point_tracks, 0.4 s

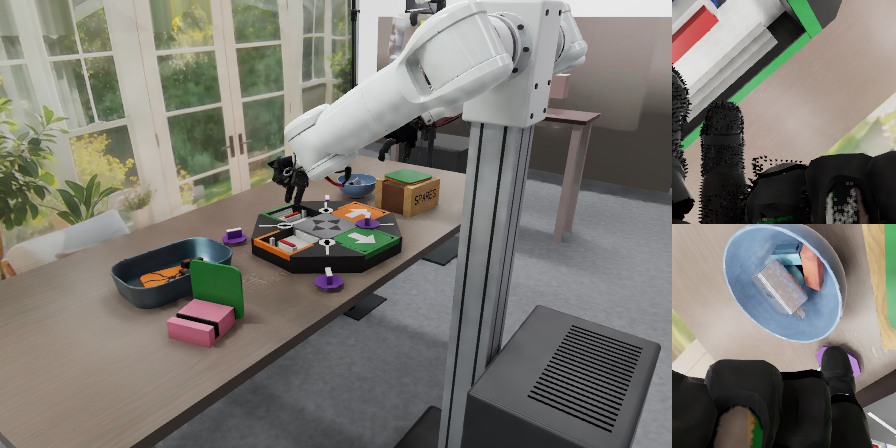R 180 -209 1559, 0 92 39, 99 4 -10, 50, tips -22 -124 198, -6 -174 197, 0 -131 118, 8 -123 102, 20 -127 101. L -120 -65 1400, 1 93 38, -72 -25 65, 19, tips -25 146 188, -11 161 180, -19 132 96, -3 134 89, 8 132 78. Camera 550, 0 -92 -38
0: (395.9, 117.7, 1.513)
1: (382.8, 156.3, 1.563)
2: (405.4, 156.9, 1.556)
3: (-0.022, -0.124, 0.198)
4: (-0.006, -0.174, 0.197)
5: (0.000, -0.131, 0.118)
6: (0.008, -0.123, 0.102)
7: (0.020, -0.127, 0.101)
10: (290.7, 158.4, 1.354)
11: (288.2, 198.9, 1.412)
12: (297.5, 202.0, 1.387)
13: (-0.025, 0.146, 0.188)
14: (-0.011, 0.161, 0.180)
15: (-0.019, 0.132, 0.096)
16: (-0.003, 0.134, 0.089)
17: (0.008, 0.132, 0.078)

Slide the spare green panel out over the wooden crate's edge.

0: (415.4, 117.3, 1.481)
1: (400.9, 156.7, 1.531)
2: (424.7, 157.3, 1.525)
3: (-0.021, -0.124, 0.198)
4: (-0.005, -0.174, 0.196)
10: (290.8, 158.3, 1.354)
11: (288.1, 198.8, 1.413)
12: (297.6, 202.0, 1.387)
